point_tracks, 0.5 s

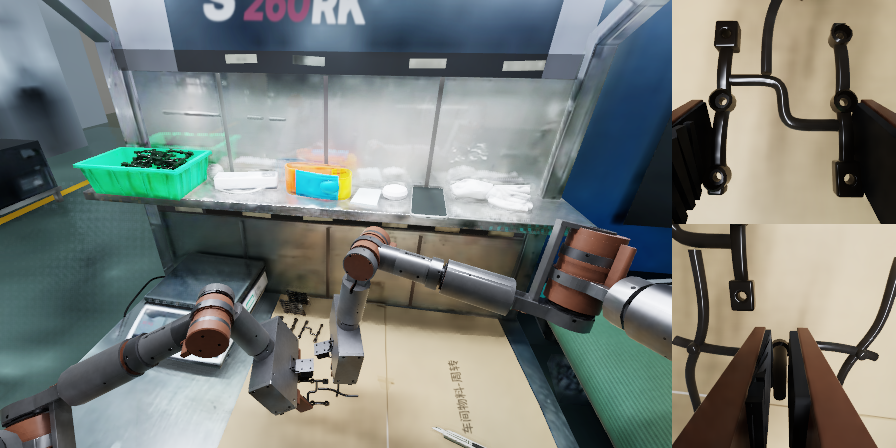R 3 305 676, -13 84 53, -7 -54 84, 6. L -65 334 643, 44 75 49, 7 51 -86, 55. Base. Camera 714, 1 -88 -47
0: (345.8, 330.7, 0.613)
1: (338.0, 374.3, 0.665)
2: (337.1, 362.9, 0.687)
10: (271.7, 357.5, 0.584)
11: (303.6, 409.1, 0.611)
12: (304.0, 373.2, 0.675)
base: (0.000, 0.000, 0.000)

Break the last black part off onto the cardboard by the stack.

0: (346.2, 330.4, 0.613)
1: (338.6, 372.6, 0.668)
2: (337.9, 364.0, 0.685)
10: (272.1, 360.6, 0.575)
11: (304.7, 398.2, 0.627)
12: (305.0, 381.1, 0.654)
base: (0.000, 0.000, -0.001)
